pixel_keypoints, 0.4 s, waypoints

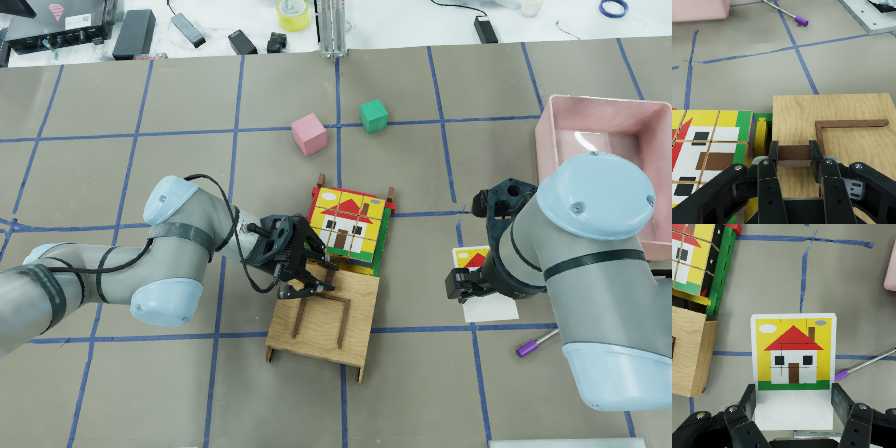R 222 103 611, 4 41 91, 100 -8 -1, 75. L -12 95 742, 72 41 56, -21 90 -39, 33. Camera 801, -4 -41 -91

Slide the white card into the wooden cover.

R677574501630612501667608501 L440542500492587509494571492
